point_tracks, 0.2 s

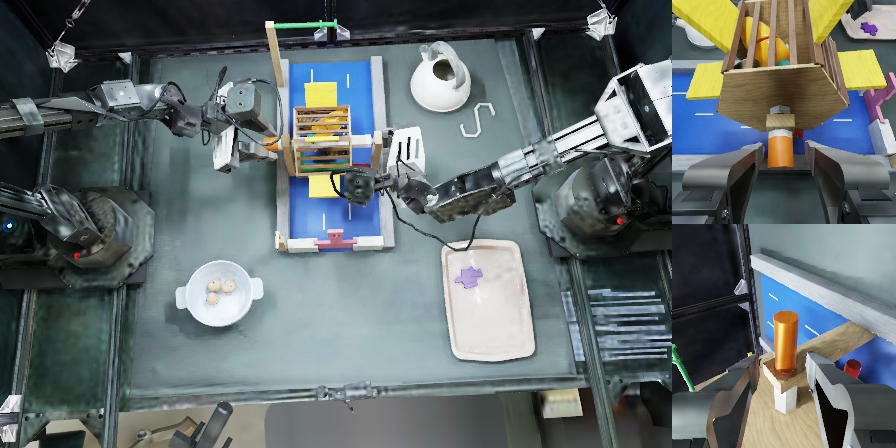R 92 -148 936, -31 -56 77, 3 80 59, 34. L -118 -144 940, 75 19 64, 3 95 -32, 37. Camera 970, -1 -32 -95
0: (415.2, 174.5, 0.843)
1: (387.2, 128.8, 0.920)
2: (386.3, 155.5, 0.952)
10: (211.8, 124.2, 0.863)
11: (271.0, 159.1, 0.931)
12: (271.3, 131.0, 0.949)

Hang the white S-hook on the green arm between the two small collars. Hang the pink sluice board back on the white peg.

0: (417.1, 175.1, 0.842)
1: (389.3, 129.4, 0.918)
2: (388.4, 156.1, 0.950)
10: (209.6, 123.2, 0.862)
11: (269.3, 158.2, 0.929)
12: (269.4, 129.4, 0.948)
